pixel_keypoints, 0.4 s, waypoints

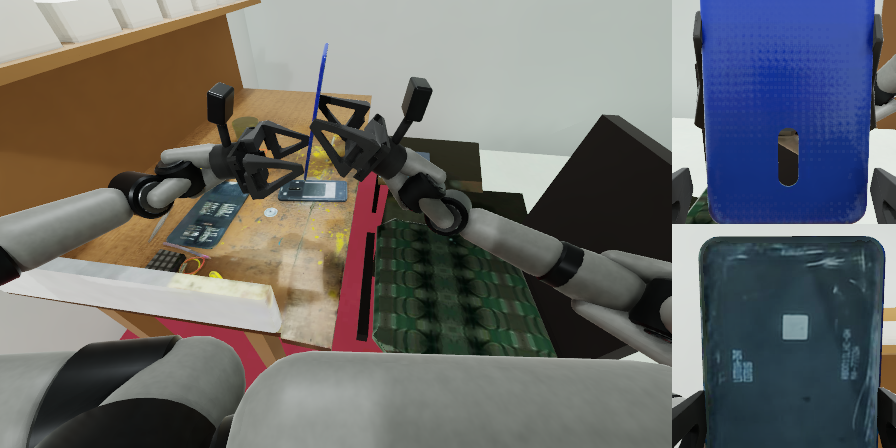R -19 -150 353, -83 -41 -38, 4 -72 69, 77. L -57 -109 401, 99 -7 -13, -5 71 -70, 84. Base. Camera 409, 0 -70 -72

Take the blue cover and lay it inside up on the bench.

R559415518490383565494344532 L372405519438419534446369540
